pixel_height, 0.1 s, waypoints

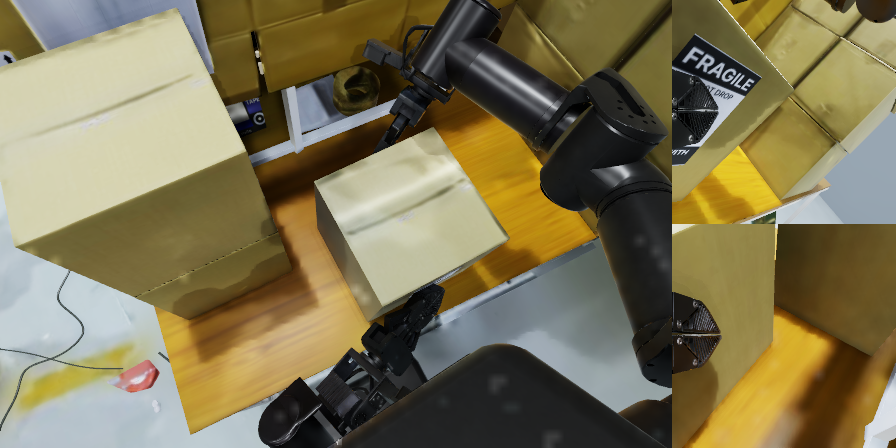R 79 706 416, -44 79 -43, 36 60 72, 0. L 181 718 152, 68 1 74, 50 73 -46, 0. Camera 896, 0 93 37, 100 0 0

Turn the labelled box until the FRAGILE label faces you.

R375166187498500500500 L429285185502496499500
